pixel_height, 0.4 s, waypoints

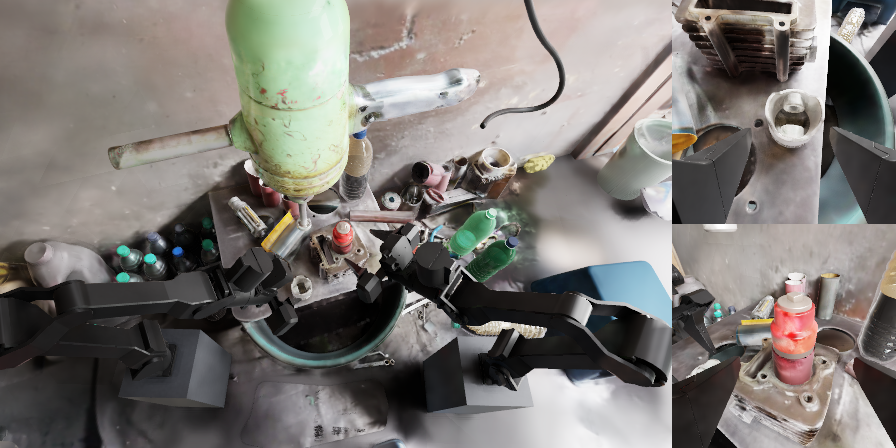R 74 710 349, -74 29 60, 63 0 78, 86. L -84 793 284, 59 74 32, 48 -1 -88, 61. Camera 835, 2 87 50, 100 -2 0

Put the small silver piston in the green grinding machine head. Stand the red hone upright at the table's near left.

R344237117500500500500 L301287018500500500504
